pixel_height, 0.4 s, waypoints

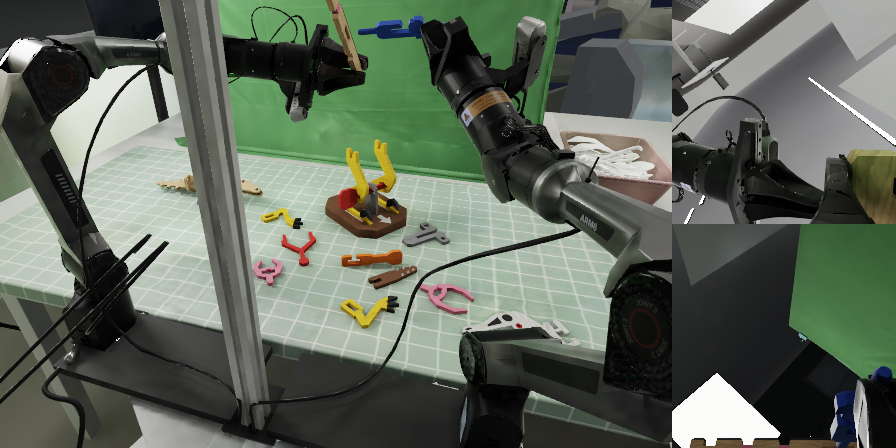R 126 90 604, -33 -48 81, 28 78 57, 7. L 35 157 691, 98 8 -17, 18 -61 77, 24. Camera 531, 0 54 84, 100 0 0

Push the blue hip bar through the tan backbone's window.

R426033441501500500493 L358071374500500500476
